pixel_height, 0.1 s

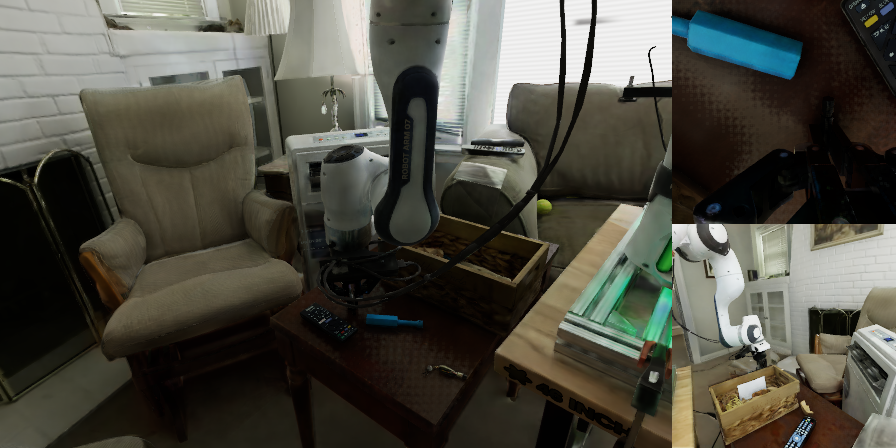R -3 498 643, -1 99 13, -100 0 -9, 8. Camera 512, -3 43 90, 100 7 0

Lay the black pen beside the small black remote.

R351302014500500500495
